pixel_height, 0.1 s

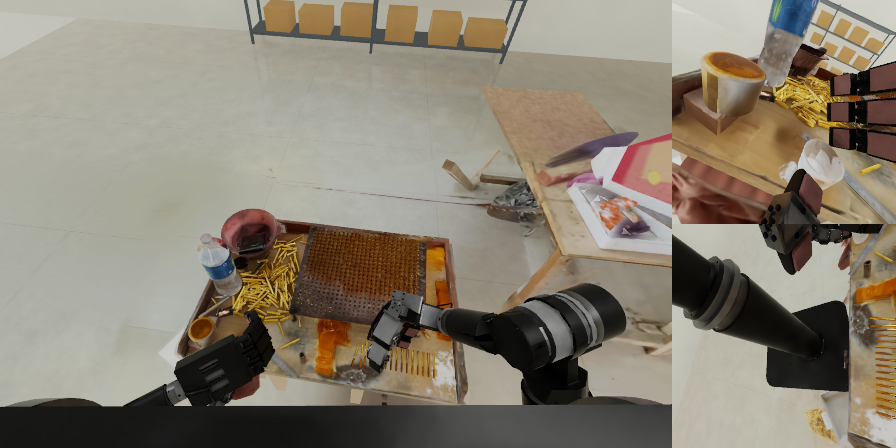R 99 654 185, -90 44 9, 43 90 -5, 117, tips -38 84 168, 68 210 227, 66 238 202, 66 257 170. L -235 860 273, 59 80 4, -32 28 -91, 64, tips -22 -98 159, -20 -165 176, -27 -185 150, -25 -203 121. Base. Camera 893, 0 77 64, 100 -1 0

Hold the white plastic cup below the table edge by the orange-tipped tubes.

R385364239500500500500t500501499i500500500m500500500r500500500 L245352035518511527499t500500500i500500500m500500500r500501500 B500500500
